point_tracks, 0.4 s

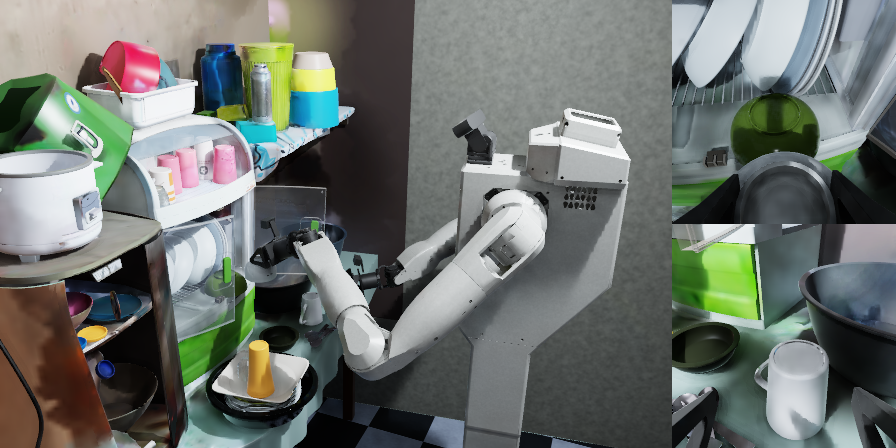R 4 226 2235, -98 18 -3, -9 -34 94, 84. L -236 99 1910, -77 23 60, 53 -29 79, 55. Base. Head -7 36. Camera 1116, 0 -94 -34
0: (370.0, 280.9, 2.238)
1: (338.4, 293.6, 2.186)
2: (335.8, 280.9, 2.284)
10: (287.0, 248.2, 1.838)
11: (266.5, 252.4, 1.940)
12: (250.9, 260.6, 1.880)
base: (0.000, 0.000, 0.000)
head: (-0.123, 0.630)

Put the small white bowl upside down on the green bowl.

0: (369.1, 284.5, 2.257)
1: (337.8, 297.4, 2.204)
2: (335.2, 284.5, 2.303)
10: (287.4, 249.0, 1.840)
11: (265.5, 254.2, 1.936)
12: (253.1, 260.7, 1.888)
